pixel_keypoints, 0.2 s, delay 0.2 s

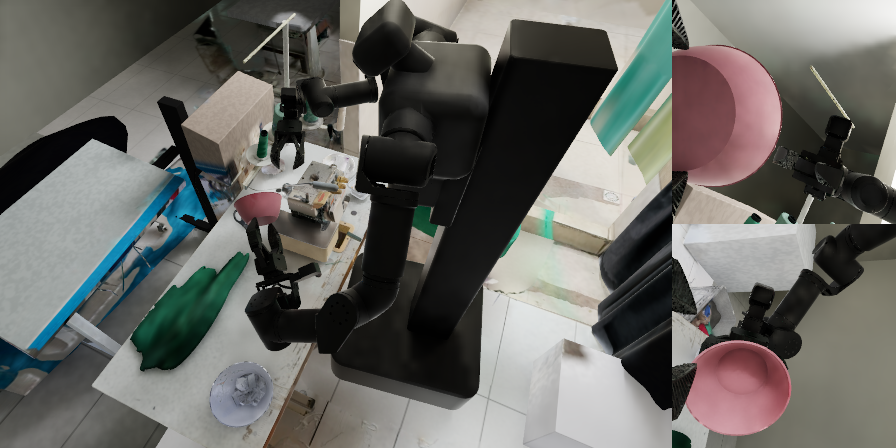R -149 -168 1162, -3 89 -46, -100 -4 0, 40. L -211 -21 1083, -26 -93 25, 29 17 94, 89. Camera 1197, 0 -60 -80

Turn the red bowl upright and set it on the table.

R449378475456427477438427476 L434550500433494497416484504
